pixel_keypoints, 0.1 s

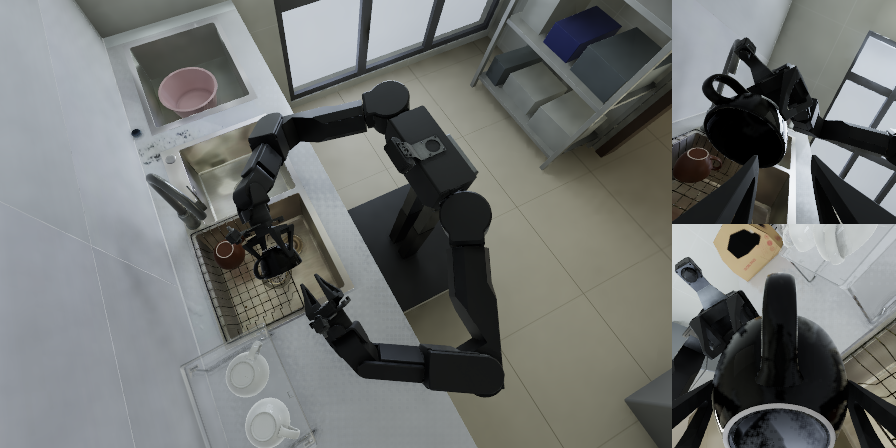R -151 83 843, 40 91 6, -72 27 64, 99. L -61 143 802, -57 -81 15, 78 -59 -19, 40. Base. Camera 1221, 0 -39 -92

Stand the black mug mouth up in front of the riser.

R424480500453539512434550480 L503647511485576508468592506 B500500500
